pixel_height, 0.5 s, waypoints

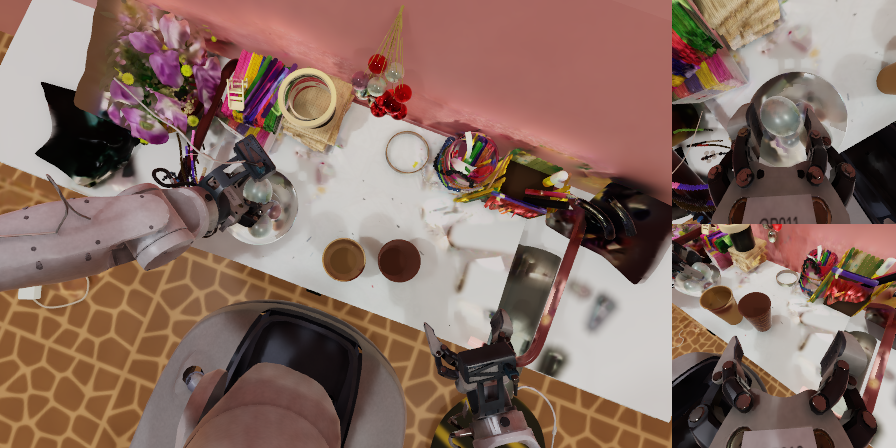R 196 718 -67, -19 37 91, 98 0 21, 109. L -139 801 147, 46 81 35, 60 0 -80, 61. Camera 855, 0 99 11, 100 0 0

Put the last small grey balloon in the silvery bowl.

R460315137500500500501 L258191054500500500503
